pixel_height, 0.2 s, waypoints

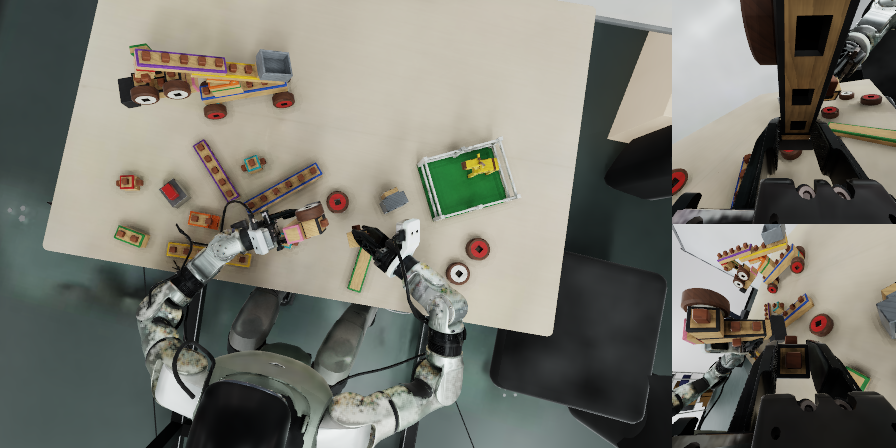R 53 807 41, -69 37 62, 62 75 24, 31. L -59 811 64, 95 -8 29, 31 26 -92, 31. Camera 935, 0 100 7, 100 0 0

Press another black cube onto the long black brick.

R351216154502487531469 L306222120500500500469
